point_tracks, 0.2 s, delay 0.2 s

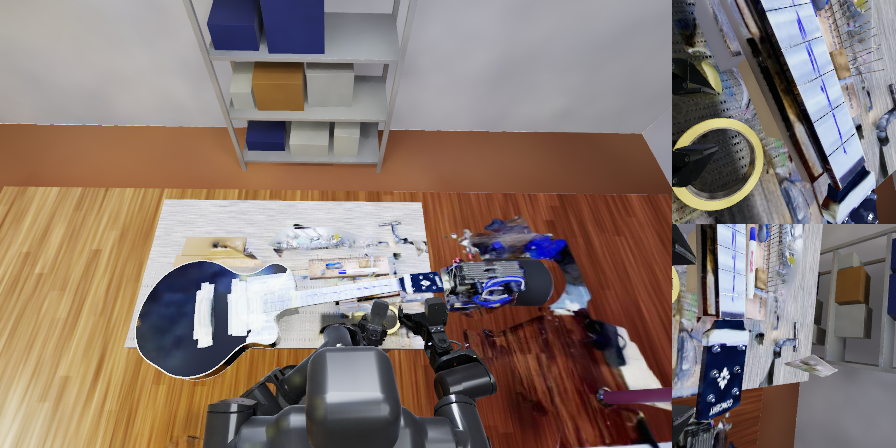R 256 247 1103, -9 -44 89, 99 -10 5, 107. L 127 330 1199, 15 -14 98, 96 25 -11, 43. Camera 1257, 2 -47 -88
0: (429.6, 329.3, 0.996)
1: (397.3, 304.4, 1.100)
2: (437.1, 300.1, 1.106)
10: (371.4, 336.2, 1.082)
11: (382.3, 323.0, 1.195)
12: (364.3, 317.7, 1.203)

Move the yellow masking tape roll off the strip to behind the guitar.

10: (373.9, 331.1, 1.113)
11: (383.5, 318.6, 1.227)
12: (366.0, 314.0, 1.234)
